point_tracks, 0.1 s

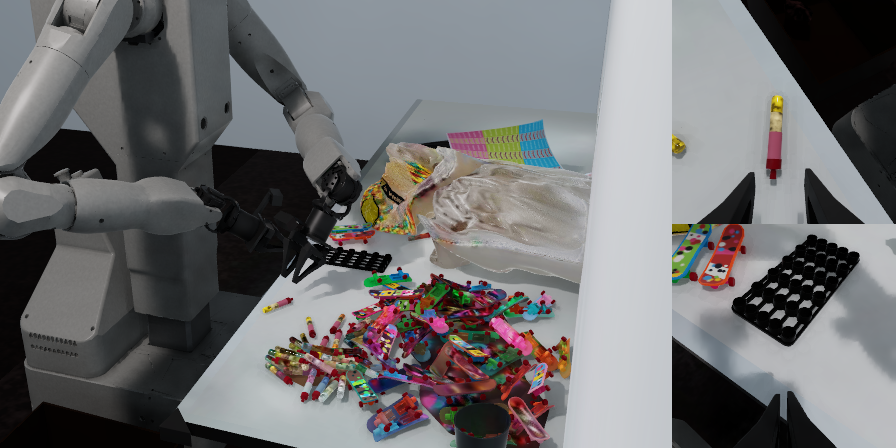R -112 52 1965, 78 43 44, 28 39 -88, 5. L -92 105 1812, -49 87 -7, -66 -31 68, 30. Camera 903, 0 -91 -41
0: (240.8, 224.1, 1.912)
1: (284.3, 245.1, 1.976)
2: (286.8, 249.7, 1.954)
10: (320.1, 224.2, 1.821)
11: (283.9, 270.6, 1.829)
12: (299.2, 279.2, 1.795)

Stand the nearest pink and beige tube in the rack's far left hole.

0: (240.8, 224.1, 1.912)
1: (284.3, 245.2, 1.975)
2: (286.8, 249.6, 1.954)
10: (318.2, 229.9, 1.819)
11: (281.8, 276.0, 1.830)
12: (296.7, 285.0, 1.794)
